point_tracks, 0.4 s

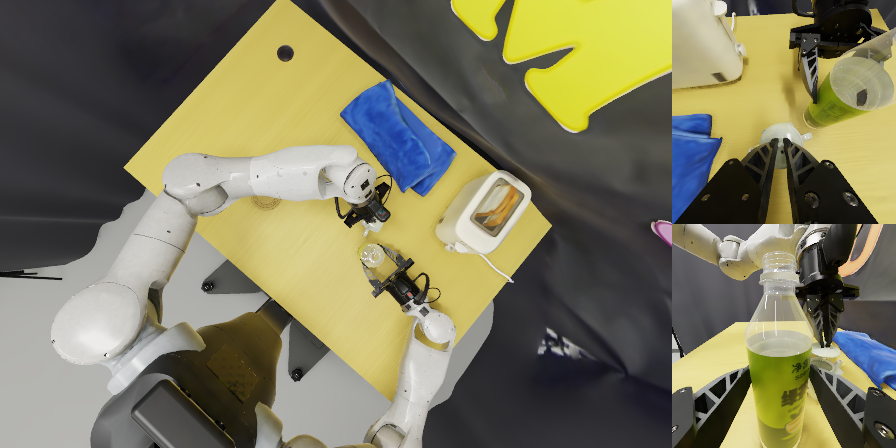R 102 90 796, -66 -73 20, 74 -67 4, 62. L 110 -18 789, 33 38 86, -71 70 -3, 7. Camera 905, 0 -6 -100
0: (400.7, 287.3, 0.773)
1: (360.7, 264.8, 0.795)
2: (381.9, 245.6, 0.798)
10: (364.3, 198.3, 0.685)
11: (371.2, 220.9, 0.789)
12: (377.8, 214.3, 0.789)

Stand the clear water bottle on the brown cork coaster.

0: (400.9, 287.4, 0.769)
1: (361.6, 264.1, 0.791)
2: (380.9, 246.5, 0.794)
10: (364.2, 198.2, 0.686)
11: (372.0, 220.1, 0.789)
12: (377.0, 215.2, 0.789)
